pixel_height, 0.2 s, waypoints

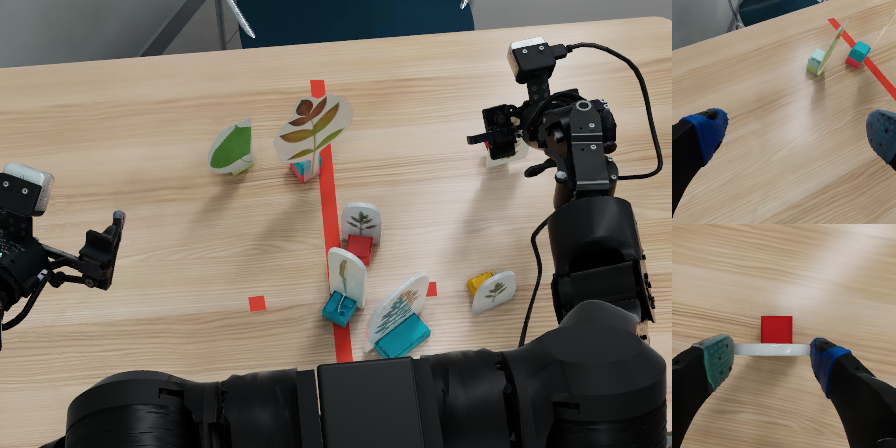R 222 1008 640, -16 80 58, 96 0 27, 47. L -275 901 469, 32 47 82, 93 0 -36, 92. Camera 1120, 0 90 44, 100 0 0

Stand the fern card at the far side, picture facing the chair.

R515122112499502500455 L077204219
